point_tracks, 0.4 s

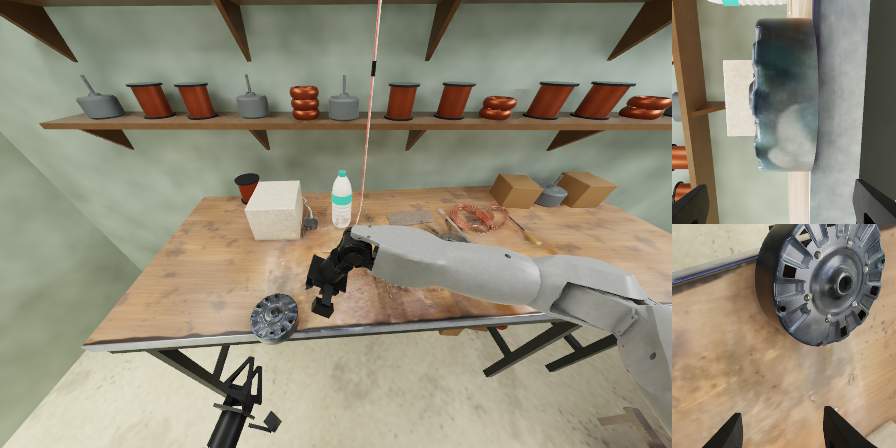R -58 176 549, -47 63 62, -87 -44 -22, 39. L -211 368 516, 17 -63 76, -1 77 64, 71. Base. Camera 638, 0 -77 -64
0: (335.4, 266.4, 0.475)
1: (324.3, 292.1, 0.555)
2: (304.9, 284.0, 0.543)
10: (226.8, 433.0, 0.425)
11: (258.3, 372.1, 0.545)
12: (249.3, 360.9, 0.487)
base: (0.000, 0.000, 0.000)

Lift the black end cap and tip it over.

0: (335.2, 266.4, 0.475)
1: (324.1, 292.0, 0.556)
2: (304.8, 284.0, 0.543)
10: (235.8, 414.2, 0.449)
11: (264.6, 360.1, 0.569)
12: (256.6, 348.0, 0.512)
